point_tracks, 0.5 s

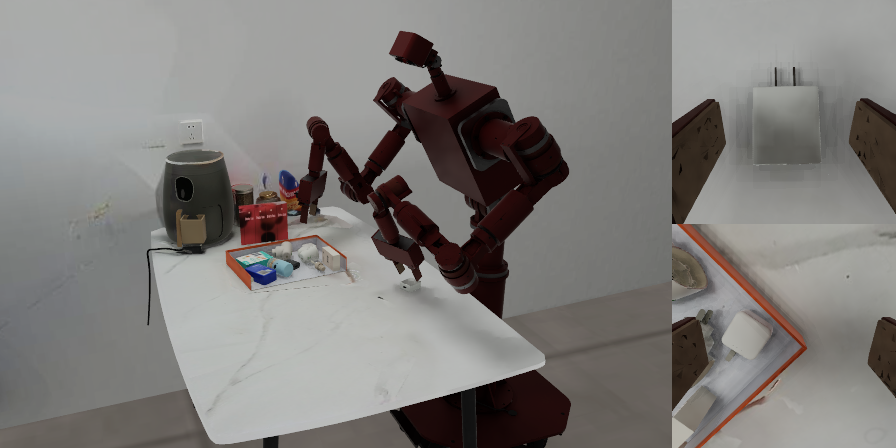R -91 -29 2181, -15 91 39, 32 -33 89, 74. L 212 140 1912, 38 70 61, 66 26 -71, 58. Camera 841, 0 -94 -34
0: (313.3, 181.3, 2.134)
1: (303.2, 219.8, 2.139)
2: (313.3, 210.8, 2.222)
10: (395.9, 244.2, 1.838)
11: (419.5, 276.5, 1.884)
12: (399.5, 268.1, 1.939)

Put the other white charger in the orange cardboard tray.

10: (395.6, 251.8, 1.847)
11: (419.2, 283.8, 1.892)
12: (399.2, 275.4, 1.947)
